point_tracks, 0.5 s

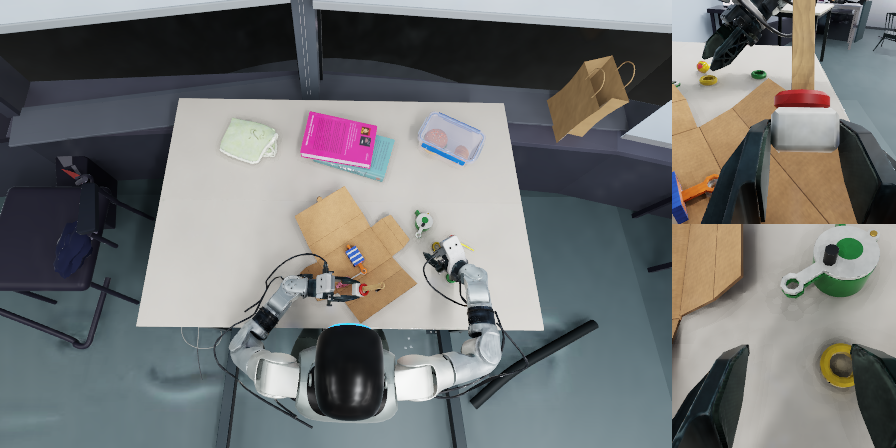R 292 77 1060, -42 -41 81, 87 -42 24, 53. L 55 182 977, 100 6 5, -3 93 -36, 34. Camera 1079, 1 -33 -94
0: (462.1, 270.4, 0.963)
1: (423.7, 255.1, 1.051)
2: (443.5, 244.3, 1.069)
10: (312.2, 287.8, 0.971)
11: (355.7, 299.7, 0.967)
12: (355.9, 280.3, 0.986)

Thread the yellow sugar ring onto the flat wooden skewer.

0: (466.1, 265.3, 0.967)
1: (429.9, 249.9, 1.063)
2: (450.8, 240.5, 1.076)
10: (312.3, 287.9, 0.970)
11: (355.7, 297.2, 0.969)
12: (355.9, 282.8, 0.984)
